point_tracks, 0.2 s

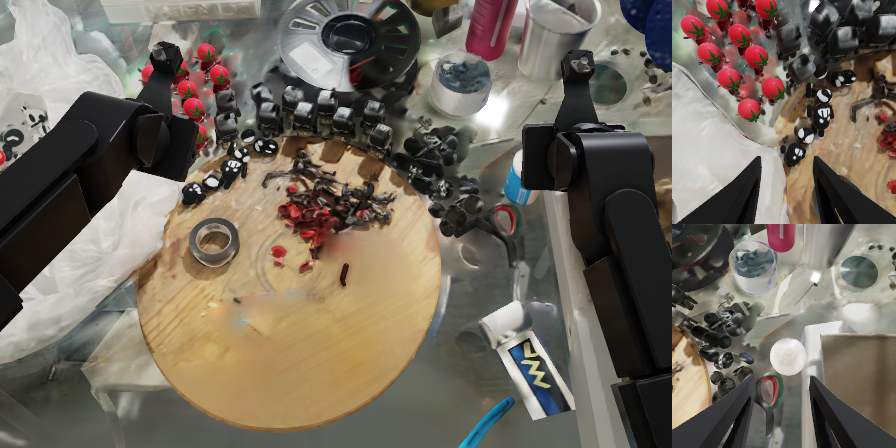R 240 -82 834, -3 -17 99, 100 -2 2, 41. L -192 -86 875, 14 4 99, 96 25 -15, 39. Camera 820, 0 -50 -86
0: (585.5, 160.1, 0.715)
1: (520.5, 151.9, 0.833)
2: (574.1, 150.8, 0.834)
10: (133.1, 135.4, 0.756)
11: (198.0, 157.5, 0.871)
12: (152.3, 145.8, 0.879)

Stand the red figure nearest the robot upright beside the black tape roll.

0: (585.4, 160.2, 0.715)
1: (520.1, 152.0, 0.833)
2: (574.2, 150.9, 0.834)
10: (121.6, 104.4, 0.787)
11: (184.5, 133.5, 0.901)
12: (139.7, 122.1, 0.910)
